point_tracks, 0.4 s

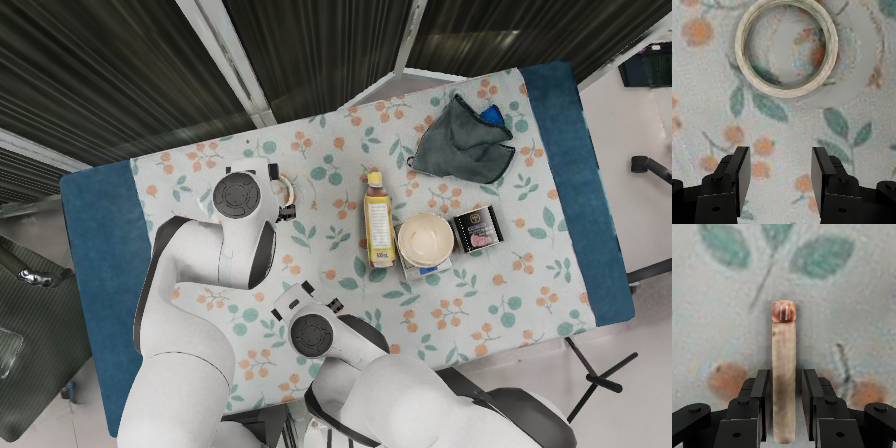R -40 209 1282, 0 9 100, 75 -66 6, 19. L -141 -12 1184, 1 9 100, 100 -7 0, 35. Camera 1321, 0 -9 -100
0: (315.9, 325.1, 1.162)
1: (310.9, 326.6, 1.281)
2: (324.3, 314.6, 1.283)
10: (257.0, 211.3, 1.065)
11: (279.1, 216.9, 1.184)
12: (251.8, 218.9, 1.184)

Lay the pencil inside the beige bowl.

0: (314.6, 323.7, 1.166)
1: (312.8, 322.8, 1.284)
2: (319.8, 316.6, 1.286)
10: (256.9, 211.3, 1.065)
11: (279.1, 216.8, 1.184)
12: (251.8, 218.9, 1.184)
